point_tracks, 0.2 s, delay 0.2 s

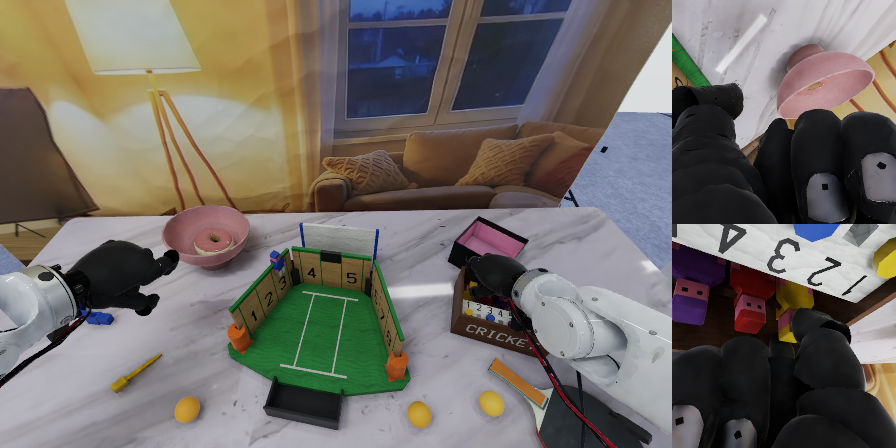R 289 127 650, -32 55 77, -43 64 -64, 13, tips -50 -118 188, -40 -138 195, -50 -116 104, -25 -109 113, -14 -106 107. L -299 101 512, 19 51 84, 8 -86 51, 33, tips -24 117 209, -10 148 210, -23 116 122, -2 109 119, 11 106 111. Camera 619, -2 -72 -69
0: (515.9, 257.4, 0.557)
1: (473.6, 278.2, 0.660)
2: (471.2, 290.0, 0.639)
3: (-0.050, -0.118, 0.188)
4: (-0.040, -0.138, 0.195)
5: (-0.050, -0.116, 0.104)
6: (-0.025, -0.109, 0.113)
7: (-0.014, -0.106, 0.107)
10: (96.6, 253.2, 0.411)
11: (162.9, 269.7, 0.525)
12: (151.0, 299.9, 0.498)
13: (-0.024, 0.117, 0.209)
14: (-0.010, 0.148, 0.210)
15: (-0.023, 0.116, 0.122)
16: (-0.002, 0.109, 0.119)
17: (0.011, 0.106, 0.111)

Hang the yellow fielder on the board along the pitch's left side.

0: (522.8, 245.0, 0.535)
1: (477.4, 270.8, 0.633)
2: (476.0, 278.0, 0.621)
10: (79.8, 249.8, 0.410)
11: (150.0, 267.3, 0.523)
12: (138.5, 298.1, 0.495)
14: (-0.010, 0.147, 0.209)
